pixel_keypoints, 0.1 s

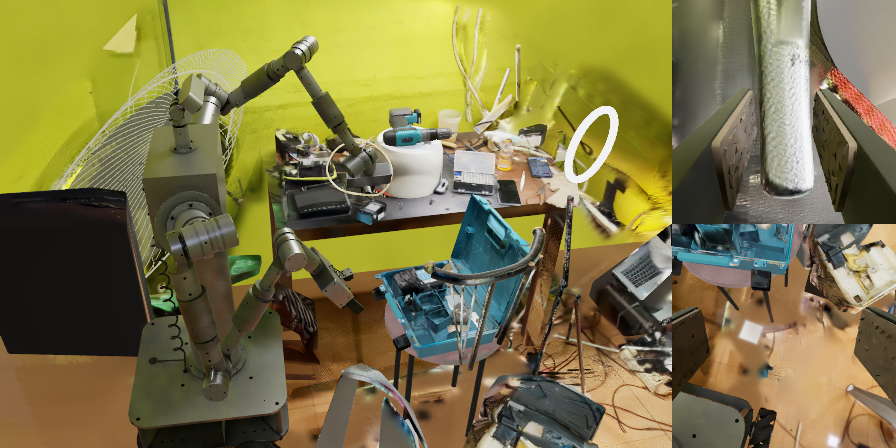R 39 195 1591, 53 54 65, 40 52 -75, 75. L 109 -125 2154, 1 30 95, 99 -11 2, 29. Camera 1376, 0 -83 -56

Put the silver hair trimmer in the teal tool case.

R490576500508596499523626502 L532424497536442497526444497
